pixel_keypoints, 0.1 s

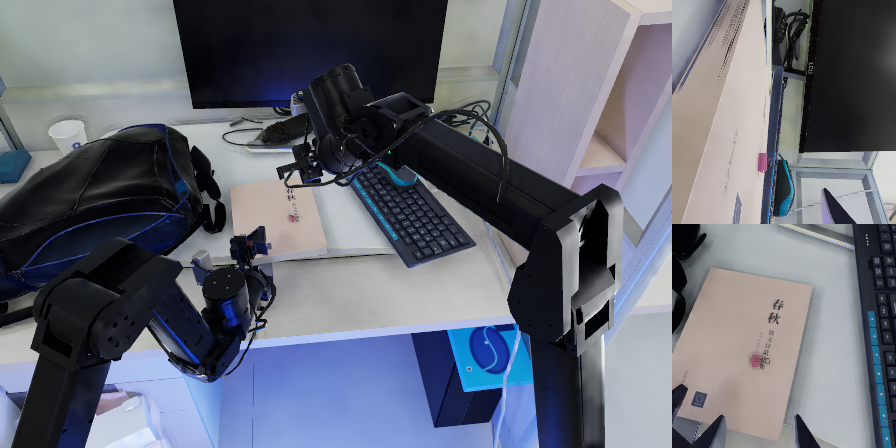R -26 -92 785, -32 6 95, 90 -30 32, 35. L -129 36 884, 16 -65 74, -5 -75 -66, 61. Camera 735, 0 -72 -69

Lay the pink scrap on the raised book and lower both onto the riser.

R509390500469419501498407499 L408607502425499495432565512
